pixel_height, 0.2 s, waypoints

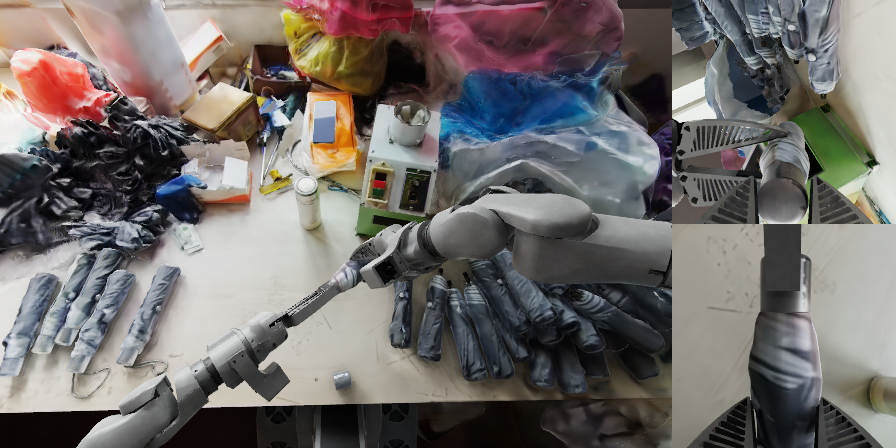R 64 634 241, -38 91 17, -53 -36 77, 45. L -15 621 179, 76 22 62, -42 88 20, 38. Camera 798, 1 88 48, 100 -1 0

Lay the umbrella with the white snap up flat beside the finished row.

R362267163500500500455 L325293178500500500523
